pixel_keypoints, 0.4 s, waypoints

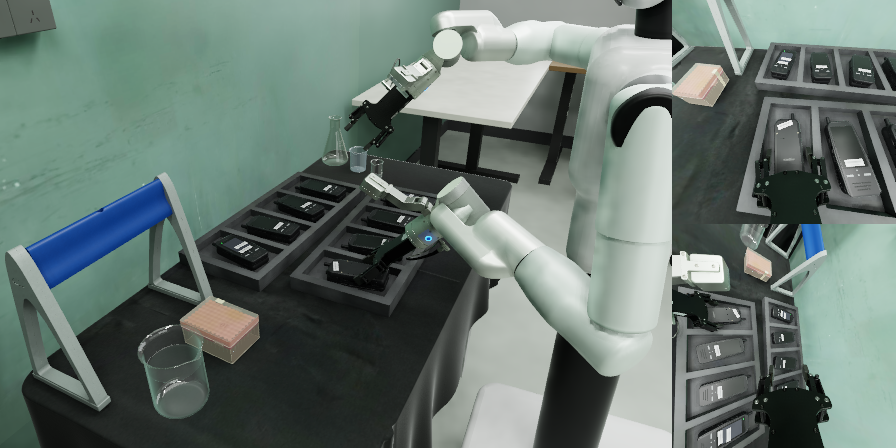R 51 -192 1126, -71 67 19, -67 -73 7, 53. L 60 92 1063, -67 51 54, 30 -48 82, 65. Camera 650, 0 -87 -50

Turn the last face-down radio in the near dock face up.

R564309500534385500513352500 L570529504531559495524583514
